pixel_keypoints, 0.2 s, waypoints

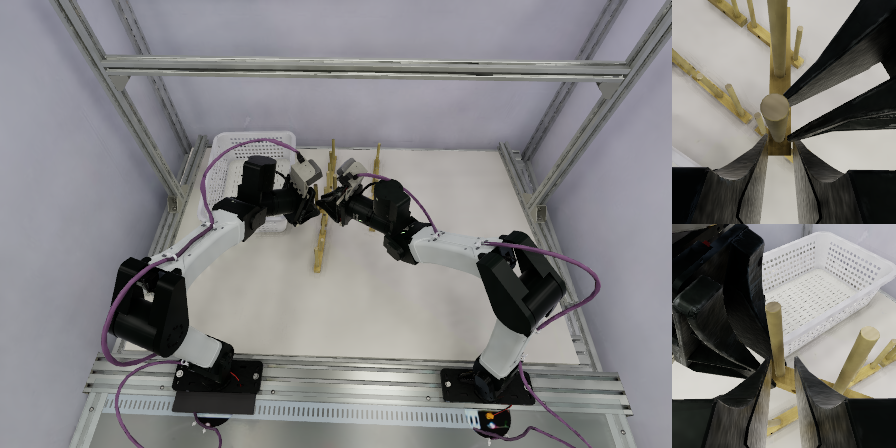R -33 -57 887, -83 -42 37, 56 -67 49, 16. L -52 -39 915, 75 -14 65, 55 68 -49, 18. Camera 928, -1 -56 -83

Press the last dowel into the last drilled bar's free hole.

R528491492481464487488452483 L438484500481479505477471495
